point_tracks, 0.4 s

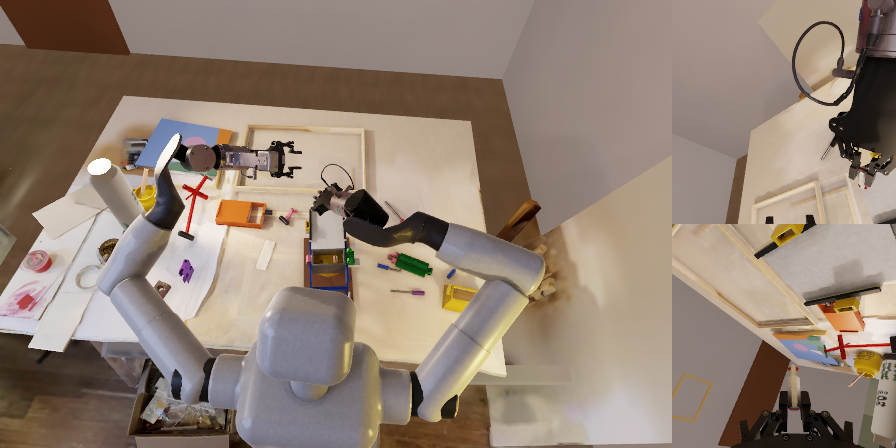R -42 -72 1074, -41 -17 89, -64 76 -14, 12. L -105 -163 1047, 79 -7 61, -4 99 15, 32. Camera 1152, 3 -57 -82
0: (338.9, 202.5, 0.967)
1: (323.7, 192.2, 1.077)
2: (316.0, 201.2, 1.072)
10: (252.3, 158.7, 0.973)
11: (294.9, 170.3, 1.051)
12: (295.3, 149.8, 1.043)

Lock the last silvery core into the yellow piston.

0: (332.2, 214.7, 0.967)
1: (322.8, 208.6, 1.083)
2: (316.7, 213.0, 1.079)
10: (252.3, 158.6, 0.973)
11: (294.9, 170.2, 1.051)
12: (295.3, 149.8, 1.043)
